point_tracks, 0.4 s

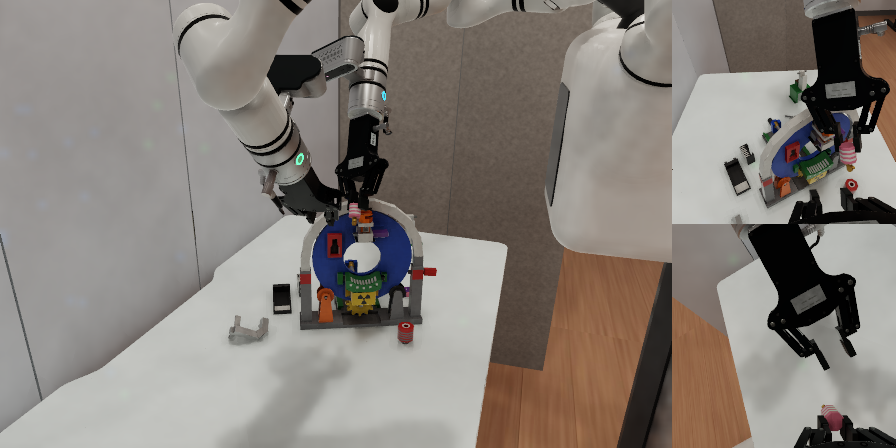R 33 -30 778, -8 97 -23, -70 11 71, 16. L -22 -11 731, 25 42 87, 94 12 -33, 25. Camera 515, 0 -93 -37
0: (363.8, 129.0, 0.805)
1: (367.0, 202.3, 0.765)
2: (349.5, 205.5, 0.790)
10: (292.6, 172.7, 0.626)
11: (335.5, 218.0, 0.723)
12: (305.8, 214.4, 0.738)

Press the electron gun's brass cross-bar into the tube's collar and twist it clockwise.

0: (366.4, 121.7, 0.791)
1: (368.0, 199.1, 0.768)
2: (360.9, 200.9, 0.786)
10: (292.7, 172.9, 0.626)
11: (335.3, 218.2, 0.724)
12: (306.3, 214.6, 0.738)
